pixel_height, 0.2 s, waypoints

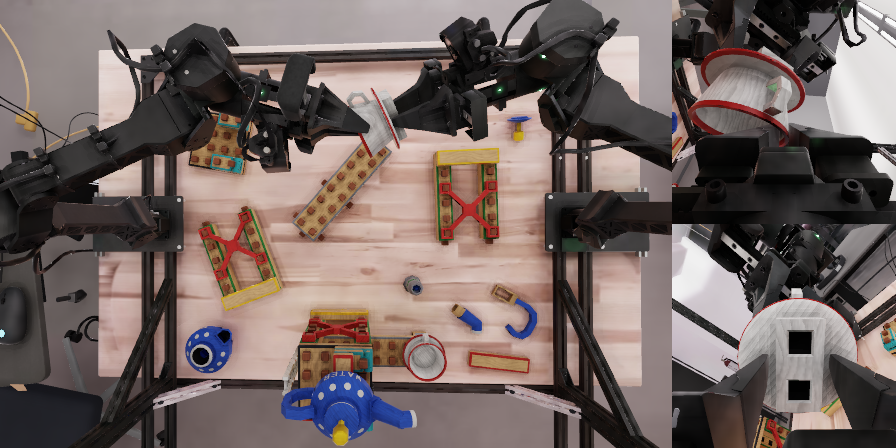R 54 499 145, -96 3 -29, -15 79 59, 42. L 6 472 123, 96 2 -28, 4 -100 6, 7. Camera 850, -5 100 0, 100 5 0

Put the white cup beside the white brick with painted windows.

R407111351500500500501 L360127378500500500493
